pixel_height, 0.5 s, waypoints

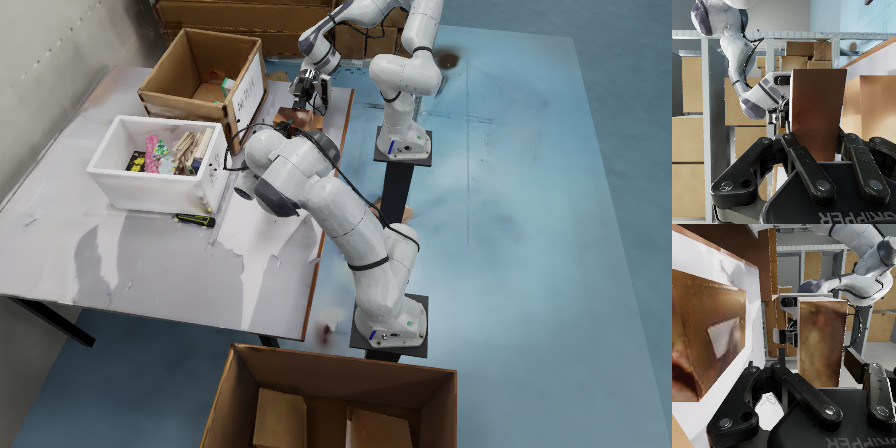R -148 1052 1199, -18 3 -98, -3 -100 -3, 69. L -162 1047 1134, 40 0 92, 0 100 0, 43. Camera 1256, 0 83 56, 100 0 0

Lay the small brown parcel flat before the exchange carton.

R294116205498502502501 L291126209500500500461
